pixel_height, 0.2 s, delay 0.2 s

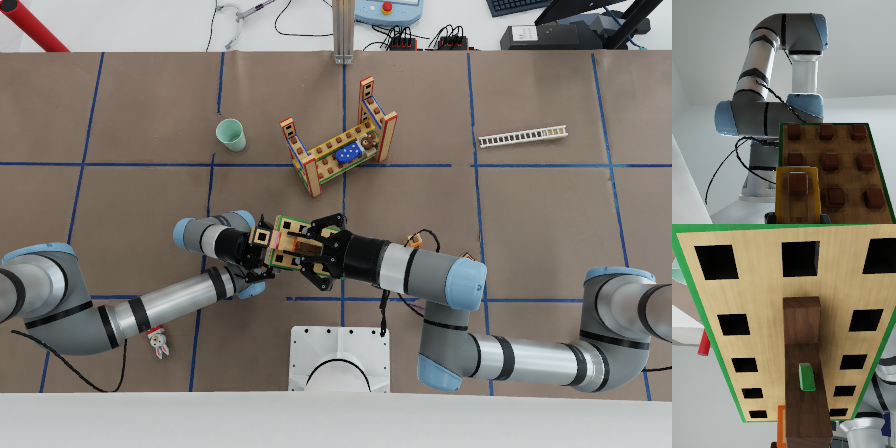R -92 689 133, -91 32 25, -22 13 -97, 31. L -112 780 119, 86 -43 -27, 22 -16 96, 32. Camera 1103, -2 97 24, 100 2 0

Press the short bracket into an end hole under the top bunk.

R293244413500501500515 L289259324500500500468
